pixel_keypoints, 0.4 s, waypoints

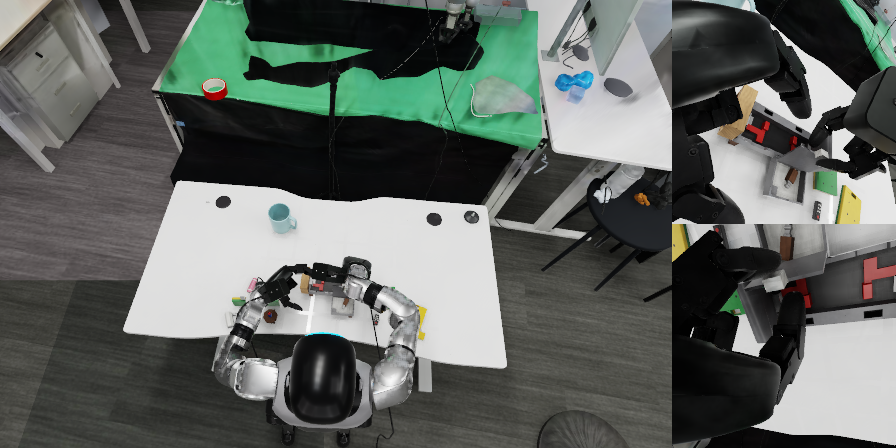R 24 191 1224, -26 75 60, -8 -64 76, 24, tips -9 69 130, -8 103 129, -48 45 63. L -80 198 1160, 82 49 30, -40 86 -33, 91, tips 0 -32 132, -3 -139 131, -40 -46 63. Camera 1255, 2 -51 -86

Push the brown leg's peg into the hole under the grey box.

R520543475508594473507574480t500498500i500500500 L438572500464628499482573501t500499500i500500500
